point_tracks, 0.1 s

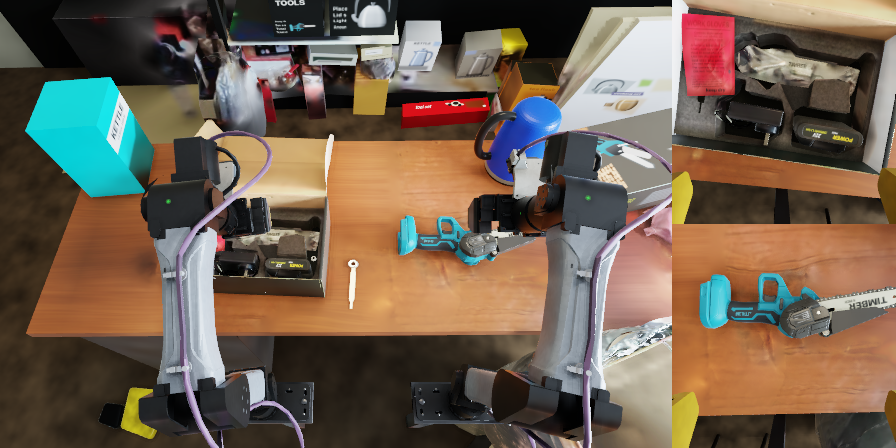R 306 -10 708, 2 5 100, 100 2 -2, 93. L -191 -4 727, -1 8 100, 99 -13 2, 92. Camera 923, -2 -49 -87
0: (540.1, 213.2, 0.588)
1: (474.9, 217.7, 0.709)
2: (538.3, 218.9, 0.707)
10: (212.6, 215.6, 0.607)
11: (262.6, 218.0, 0.728)
12: (202.2, 226.0, 0.726)

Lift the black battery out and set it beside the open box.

10: (240.2, 213.8, 0.650)
11: (274.4, 215.2, 0.776)
12: (226.9, 243.5, 0.757)
